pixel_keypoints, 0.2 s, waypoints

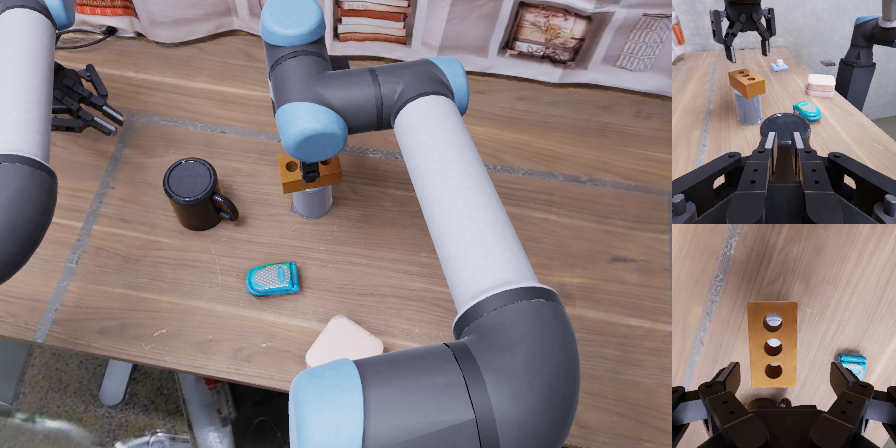R -51 -109 1016, 0 46 89, 21 87 -45, 80. L -365 -165 1040, 84 52 13, -44 80 -40, 15. Camera 1045, 0 -45 -90

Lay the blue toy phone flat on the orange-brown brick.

R434386477437411479446490481 L208286500269357501280337499
